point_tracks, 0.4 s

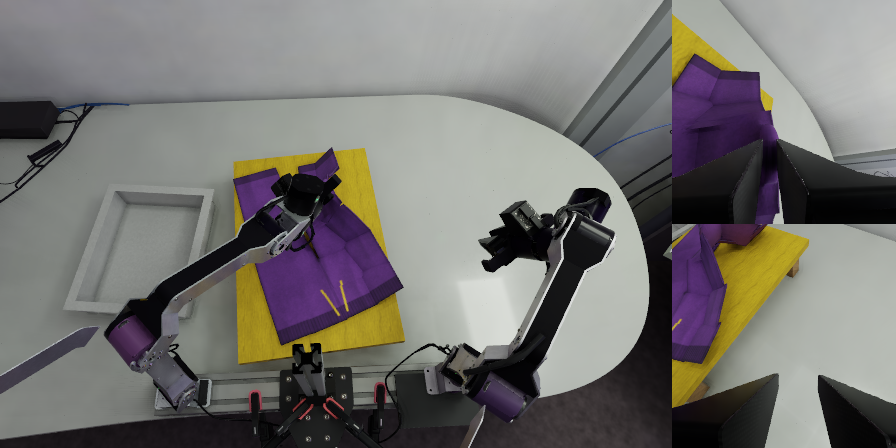R 304 29 815, -34 -4 94, 80 -53 27, 31. L -26 -79 896, 32 -45 83, 65 -53 -54, 11. Camera 1004, 1 -46 -89
0: (536.7, 243.6, 0.702)
1: (479.5, 245.6, 0.808)
2: (497.4, 231.9, 0.821)
10: (303.0, 211.3, 0.796)
11: (328.6, 183.8, 0.888)
12: (319.5, 192.0, 0.905)

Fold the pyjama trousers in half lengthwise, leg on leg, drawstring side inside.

0: (536.7, 243.7, 0.702)
1: (479.4, 245.7, 0.808)
2: (497.6, 231.7, 0.821)
10: (271.1, 218.3, 0.779)
11: (301.0, 186.5, 0.864)
12: (296.4, 192.1, 0.877)
